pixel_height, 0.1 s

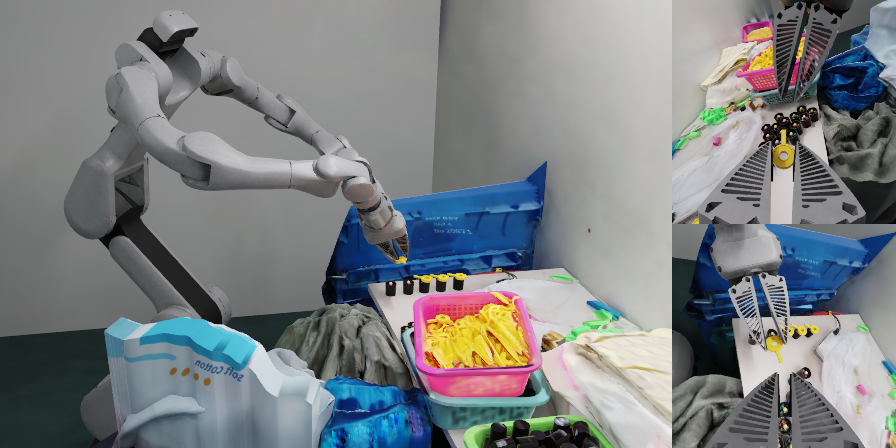R 165 719 1747, 36 76 54, 93 -36 -11, 14. L 168 756 1829, 39 55 -74, -91 33 -24, 29. Camera 907, 0 34 94, 100 0 0

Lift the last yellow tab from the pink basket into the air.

R403259187505519505501 L397258137499483508494
